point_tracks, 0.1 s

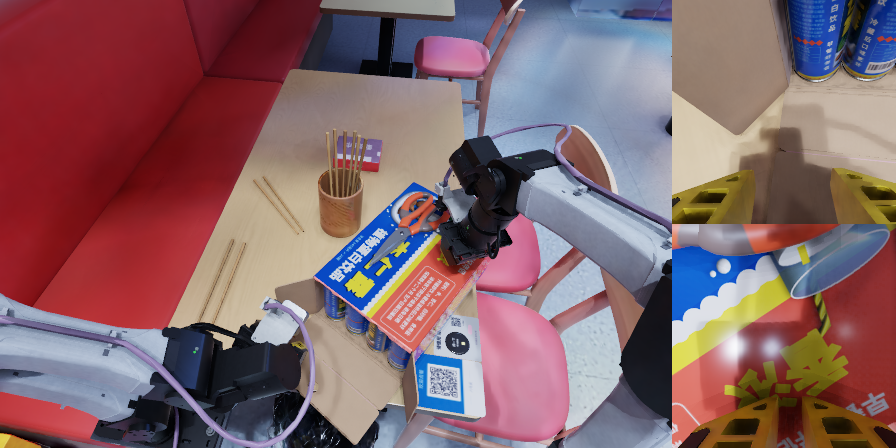R 218 57 704, -6 48 87, 95 -23 19, 12. L -87 201 681, 35 -8 93, 84 47 -27, 40. Camera 725, 0 -65 -76
0: (484.1, 223.1, 0.600)
1: (450.0, 257.8, 0.701)
2: (465.9, 253.4, 0.707)
10: (247.1, 369.6, 0.569)
11: (299.9, 349.8, 0.673)
12: (272.2, 330.7, 0.689)

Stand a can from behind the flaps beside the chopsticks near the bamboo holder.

0: (479.0, 228.0, 0.614)
1: (446.5, 262.8, 0.714)
2: (462.0, 258.5, 0.720)
10: (280.6, 383.3, 0.556)
11: (339.5, 353.1, 0.646)
12: (310.2, 333.5, 0.669)
